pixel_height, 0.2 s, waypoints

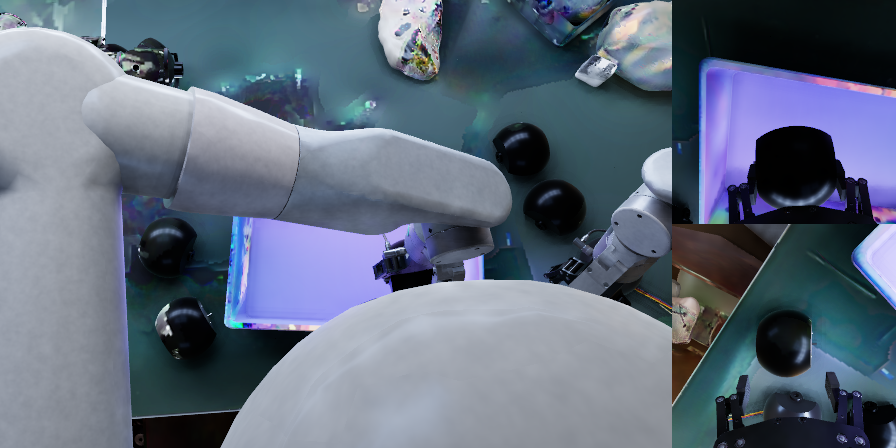R 322 785 111, 4 97 -23, -67 19 72, 71. L 104 775 158, 0 100 0, -98 0 -19, 68. Camera 899, 0 96 27, 100 0 0

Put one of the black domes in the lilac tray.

R578311103499501503500 L423271122500509500459
